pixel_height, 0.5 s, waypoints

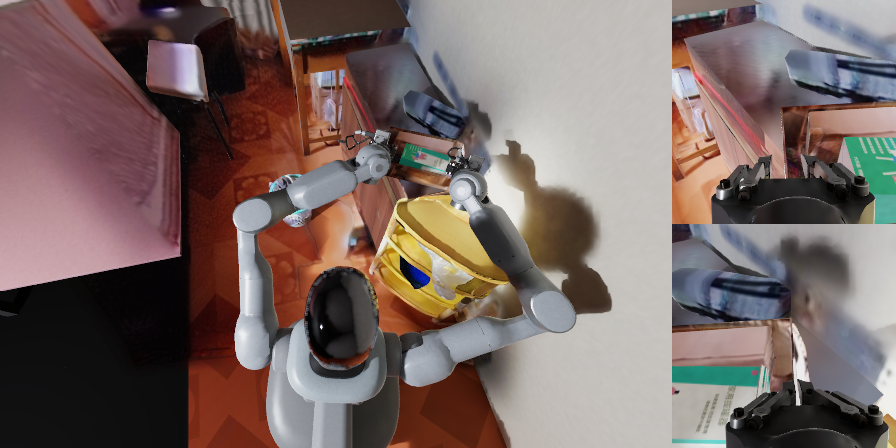R 453 851 702, 26 58 77, 94 1 -33, 4. L 194 829 771, 26 58 77, 95 -1 -32, 32. Camera 1632, 2 88 47, 100 -2 0

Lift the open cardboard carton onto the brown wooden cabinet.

R459167778499516499496 L380139860500500500565
